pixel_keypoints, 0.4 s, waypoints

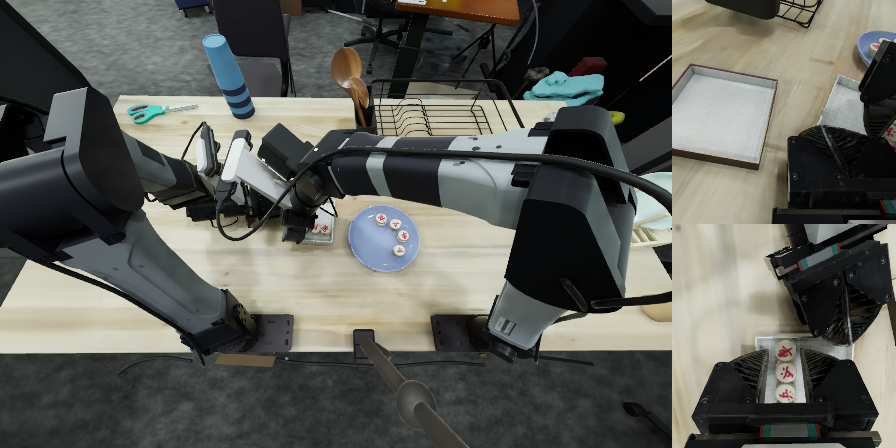R -108 -2 529, -41 35 84, 5 -91 40, 36. L -121 -65 567, 90 -16 42, 36 80 -48, 0. Camera 525, 2 -40 -92

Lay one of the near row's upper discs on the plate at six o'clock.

R470470520454520513458485519 L403474503454471506452462506
